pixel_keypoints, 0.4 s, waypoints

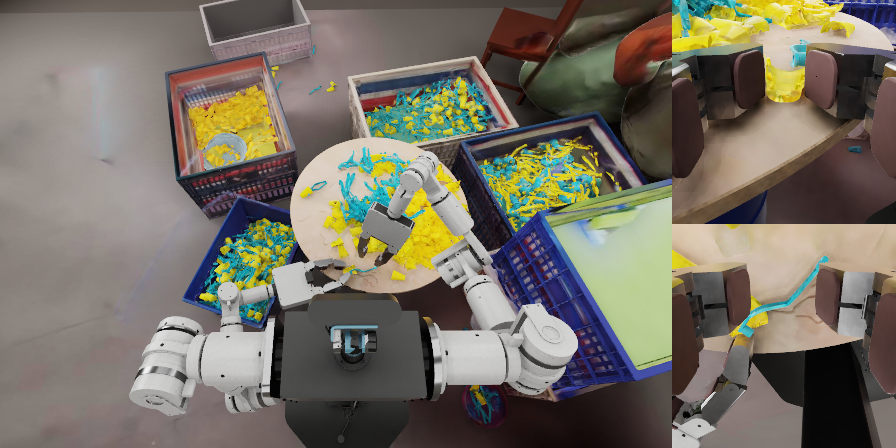R 133 130 1374, -18 57 80, 86 49 -15, 54. L 41 185 1407, 94 -21 28, 32 84 -44, 27. Camera 1354, -1 -46 -89

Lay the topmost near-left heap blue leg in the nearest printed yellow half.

R541514496524538490544534511 L482581500511576502508564498
